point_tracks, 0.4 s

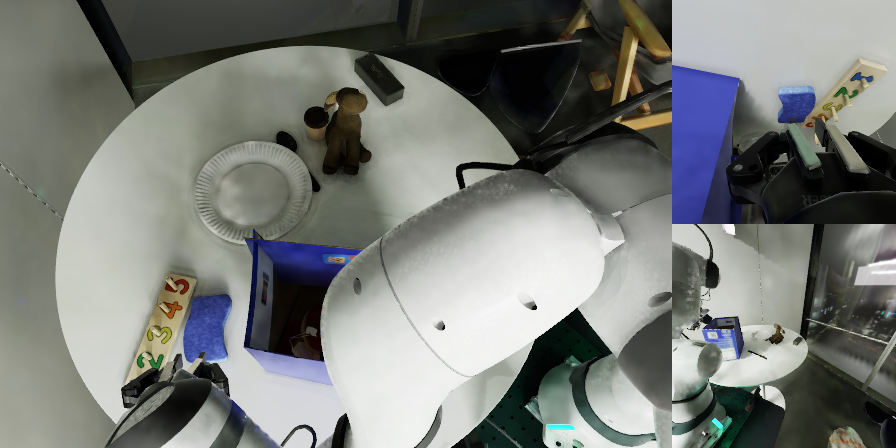R -212 203 695, -7 -19 98, -100 6 -6, 31. Camera 805, 1 -45 -89
0: (168.2, 410.1, 0.578)
1: (208.1, 361.4, 0.697)
2: (172.7, 364.2, 0.693)

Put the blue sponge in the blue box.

0: (168.9, 414.2, 0.584)
1: (208.1, 366.2, 0.704)
2: (173.4, 369.5, 0.700)
